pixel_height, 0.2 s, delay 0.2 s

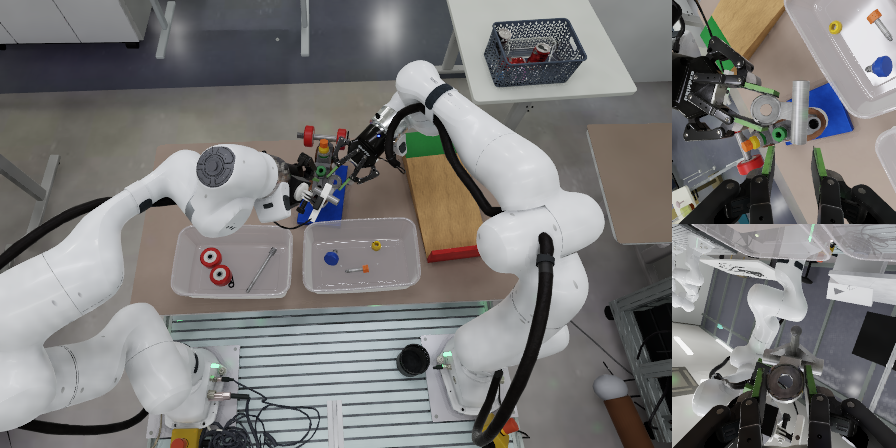R 6 873 536, -68 26 -68, 72 34 -60, 36. L -57 840 501, 39 83 39, -47 55 -69, 36. Camera 1179, 1 90 43, 100 -1 0

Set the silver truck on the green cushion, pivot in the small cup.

R335177315497500502464 L310186339500500500501
